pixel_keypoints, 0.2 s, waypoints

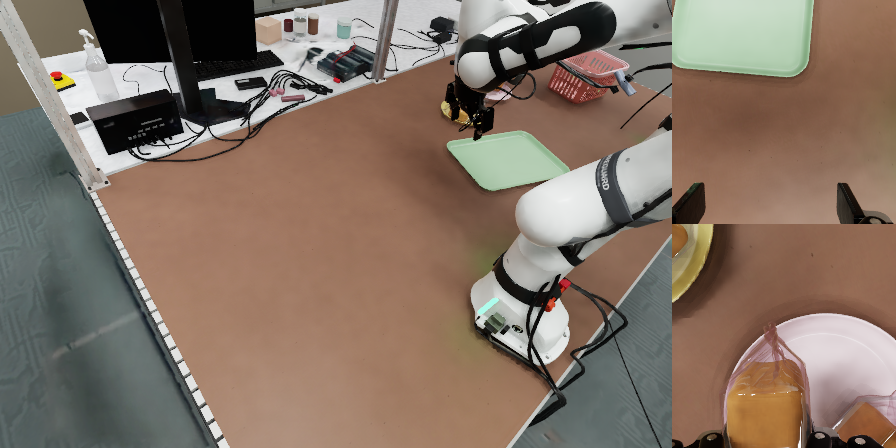R 667 -603 1533, -15 66 74, -9 -75 65, 42. L 335 -245 949, 19 54 82, 42 71 -57, 89. Camera 767, 10 -66 -75

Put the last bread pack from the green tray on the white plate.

R663244525653292521647279525 L634301500642377500616342500
